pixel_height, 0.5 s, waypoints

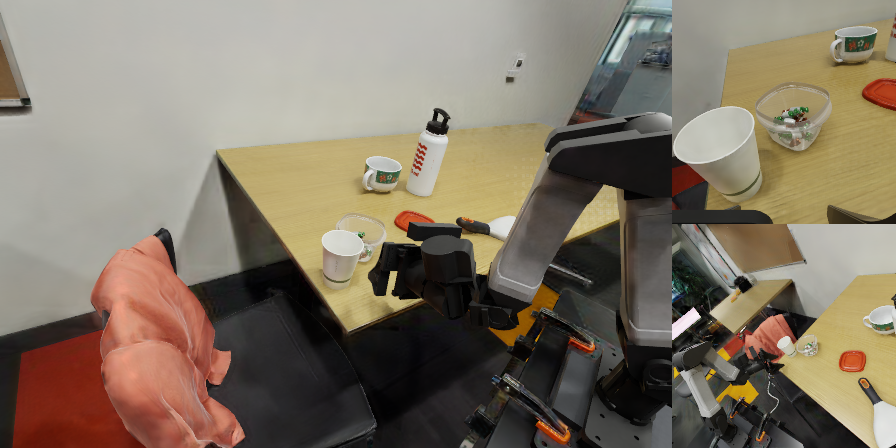R 169 458 528, -33 30 89, 94 12 31, 74. Camera 534, 7 55 83, 99 -14 0

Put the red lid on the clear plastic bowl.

R414237126455548562474
